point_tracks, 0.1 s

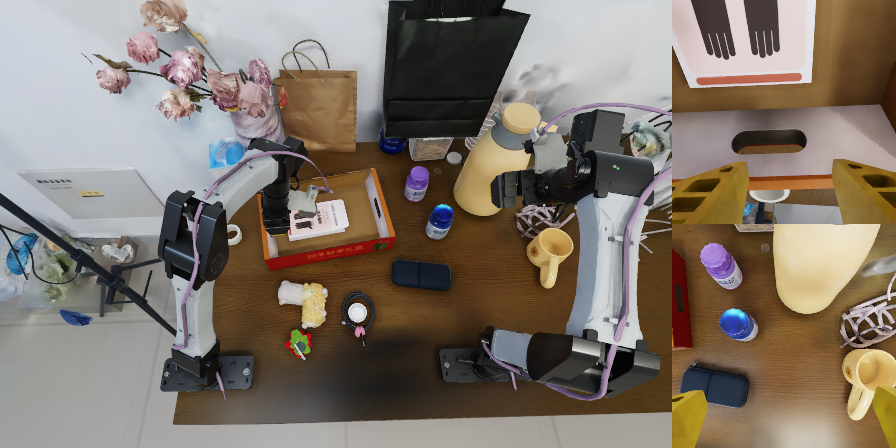R 366 -64 734, -2 -2 100, 100 -8 2, 94. L -152 -9 958, -14 51 85, 18 85 -49, 48. Camera 919, -2 -49 -87
0: (563.5, 185.7, 0.614)
1: (495.9, 193.2, 0.733)
2: (554.3, 188.5, 0.735)
10: (276.1, 192.8, 0.857)
11: (277.2, 232.1, 0.942)
12: (274.5, 209.4, 0.975)

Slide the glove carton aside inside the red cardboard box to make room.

0: (553.5, 201.3, 0.654)
1: (483.4, 201.9, 0.760)
2: (532.6, 185.2, 0.778)
10: (284.6, 202.7, 0.899)
11: (279.1, 240.3, 0.979)
12: (276.2, 218.5, 1.012)
